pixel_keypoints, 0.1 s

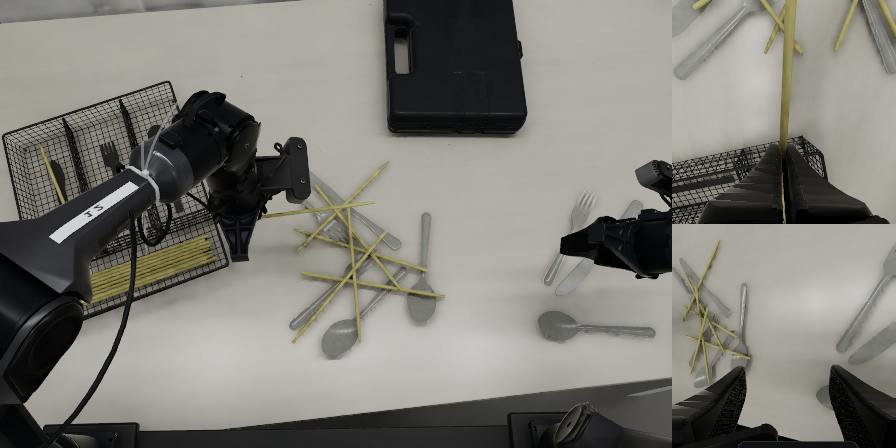R 313 32 750, -51 9 85, 85 22 49, 59. L -121 -9 796, -3 37 93, 10 92 -37, 4. Camera 849, 2 -37 -93

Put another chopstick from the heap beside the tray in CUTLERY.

R846530500729528498772548501 L365445501379513501379493499
